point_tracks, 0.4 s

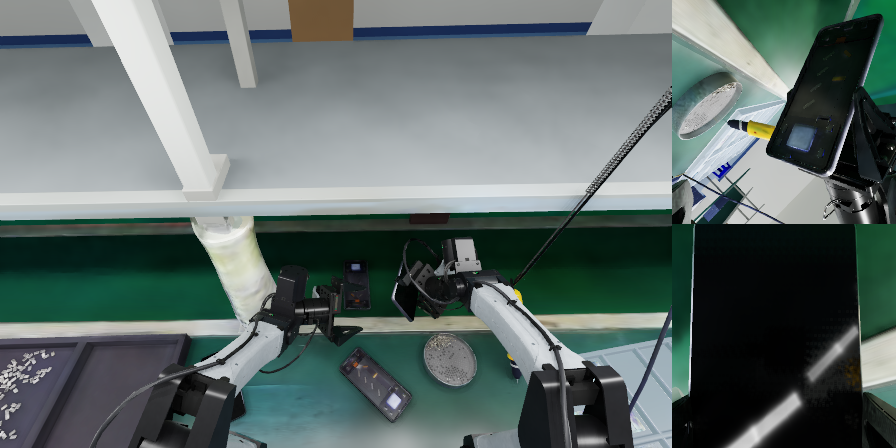R 186 168 785, -44 22 87, 65 75 13, 79. L 53 199 734, 91 5 40, 8 -99 -6, 97. Camera 839, -2 -68 -74
0: (444.8, 288.3, 0.681)
1: (397.3, 276.0, 0.779)
2: (421.6, 304.4, 0.792)
10: (310.2, 311.4, 0.685)
11: (360.5, 284.1, 0.731)
12: (356.1, 332.4, 0.737)

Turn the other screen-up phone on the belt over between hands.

0: (451.8, 308.2, 0.623)
1: (394.4, 281.5, 0.683)
2: (398.1, 315.6, 0.702)
10: (308.1, 307.0, 0.667)
11: (360.8, 276.5, 0.697)
12: (357.8, 325.4, 0.718)
